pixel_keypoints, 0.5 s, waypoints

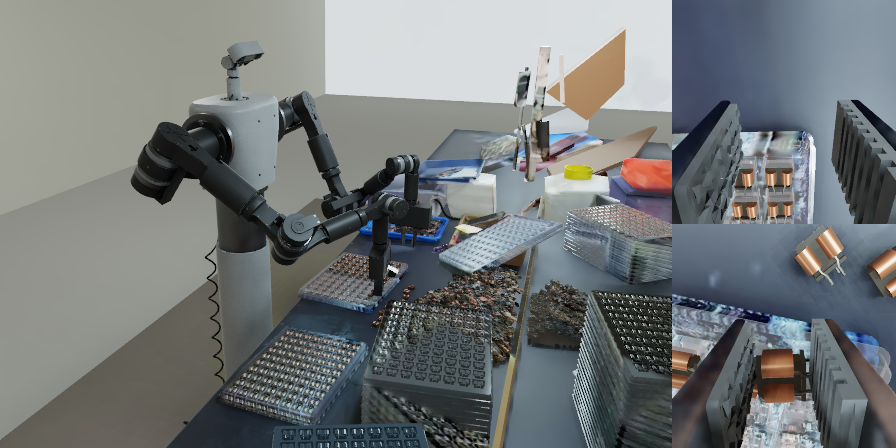R 130 200 1838, 0 94 34, -23 34 -91, 20. L 253 62 2114, -1 94 34, 89 16 -42, 33. Camera 874, 0 -94 -34

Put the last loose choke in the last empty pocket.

R534548494536600491531605497 L574478500578529501566525499
